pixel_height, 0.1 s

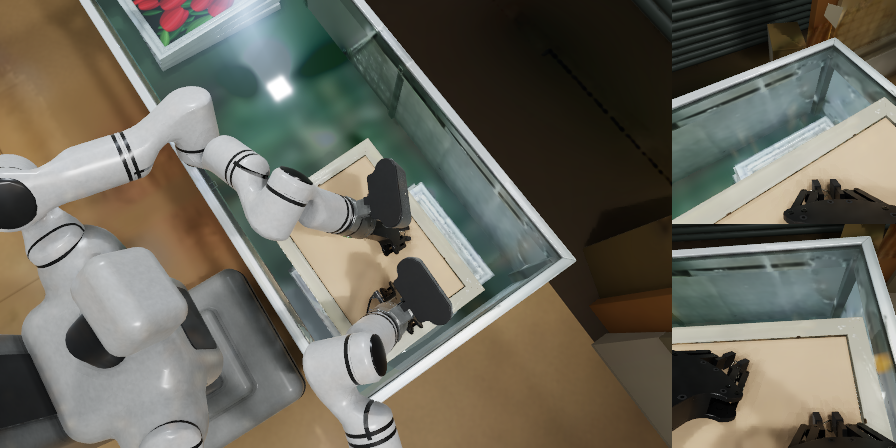R 125 885 68, 33 90 27, 57 4 -82, 15. L 121 886 188, 56 82 5, 10 -1 -100, 15. Camera 919, 0 97 23, 100 0 0

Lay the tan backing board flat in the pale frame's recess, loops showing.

R409300037500500500485 L404231035500500500485
